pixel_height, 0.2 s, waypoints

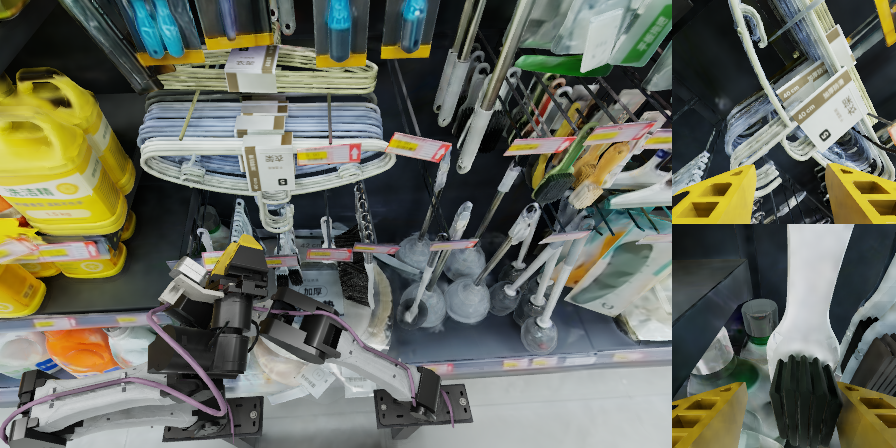R -315 891 492, -8 19 98, 100 1 8, 52. L -152 540 334, 1 -19 98, 58 -80 -16, 43. Camera 1245, 0 82 57, 100 0 0

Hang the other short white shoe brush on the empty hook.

R216267342498502496499 L240246705500500500501
